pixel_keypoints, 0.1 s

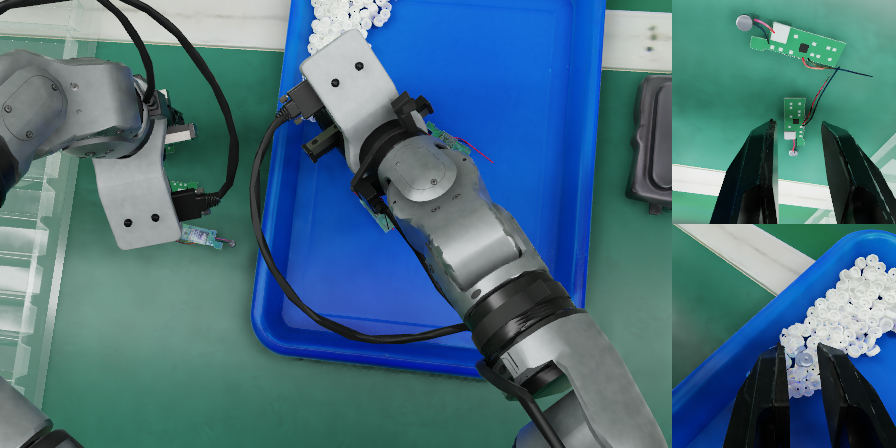R -7 -110 716, -44 -55 71, 81 -59 5, 17. L -146 -74 728, 5 0 100, -98 18 5, 25. Camera 711, -8 -17 -98

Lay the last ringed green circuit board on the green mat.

R585400477491305480525269479 L270328469293363474342349474
